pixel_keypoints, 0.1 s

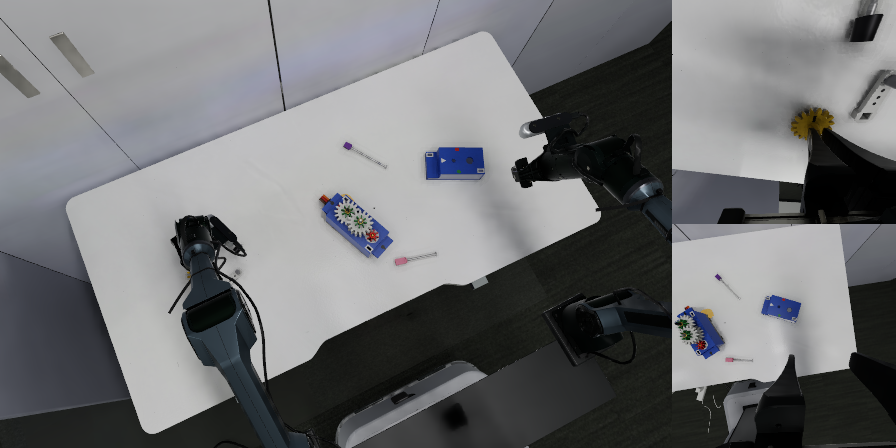R 390 -112 1027, -11 -4 99, 95 -31 9, 70. L -318 110 1203, -20 44 88, 73 66 -16, 9. Camera 1229, 2 -26 -96

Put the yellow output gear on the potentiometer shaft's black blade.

R729408500674426500718404500 L363533468367569472362559471
